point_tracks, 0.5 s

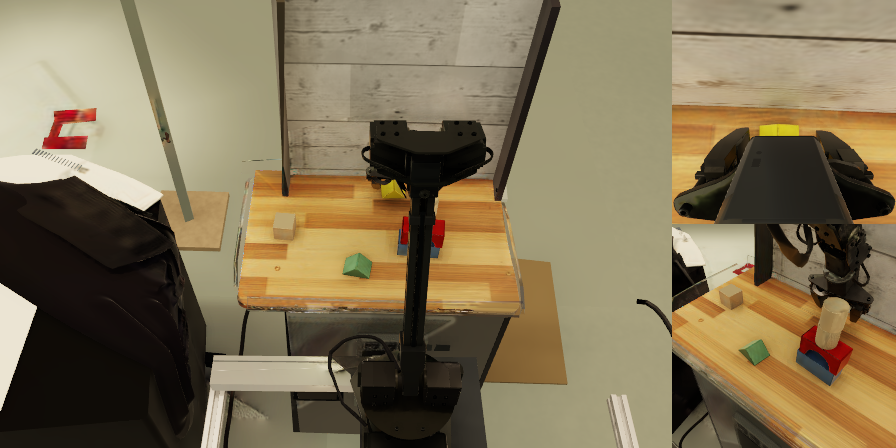R 95 -67 1025, 1 19 98, 100 -1 -1, 55. Camera 809, 0 -60 -80
0: (404.8, 158.5, 0.907)
1: (373.0, 181.2, 1.025)
2: (421.8, 180.9, 1.025)

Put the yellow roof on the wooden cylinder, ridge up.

0: (403.5, 164.6, 0.916)
1: (371.5, 186.5, 1.033)
2: (419.9, 186.1, 1.034)
